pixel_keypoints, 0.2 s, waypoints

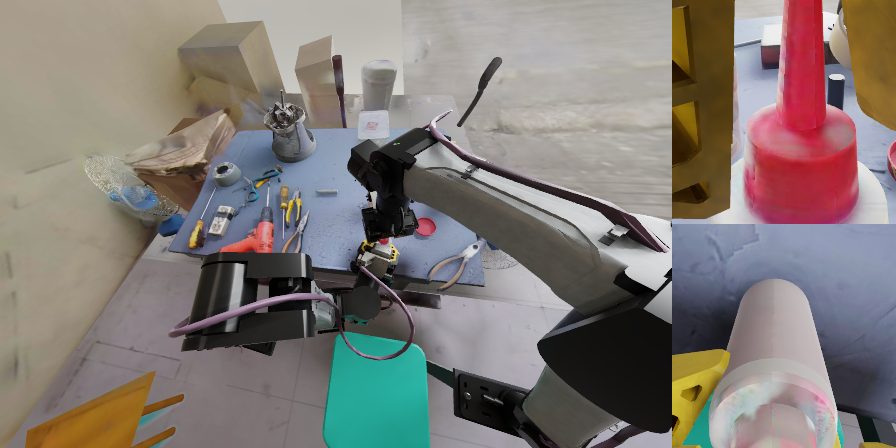R 118 28 475, 12 48 87, 98 -19 -3, 43. L 117 56 510, 41 -79 46, 91 30 -29, 41. Camera 568, -12 -48 -87

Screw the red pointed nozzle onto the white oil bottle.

R557468445535515459565507459 L529598500554538504536528496
